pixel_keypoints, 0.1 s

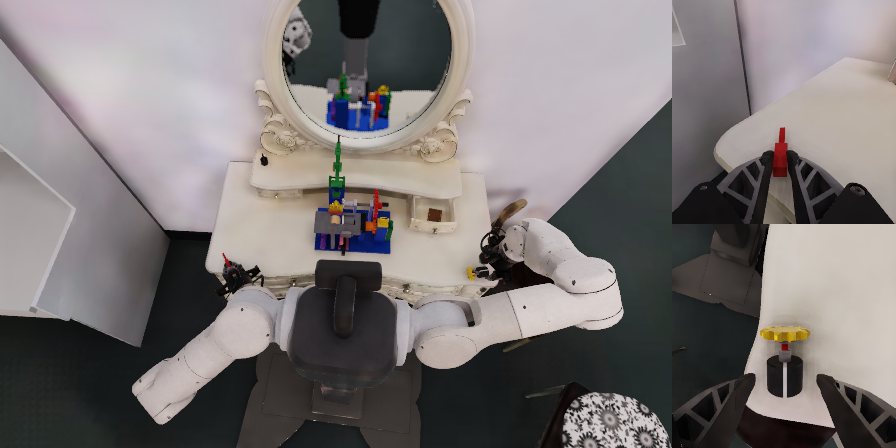R 488 145 1274, -14 44 89, -18 -89 41, 55. L -356 139 1314, -50 -49 71, 83 -50 25, 11. Camera 1242, 1 -47 -88

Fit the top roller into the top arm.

R668547505654585503645549506 L406595500396560499392565501
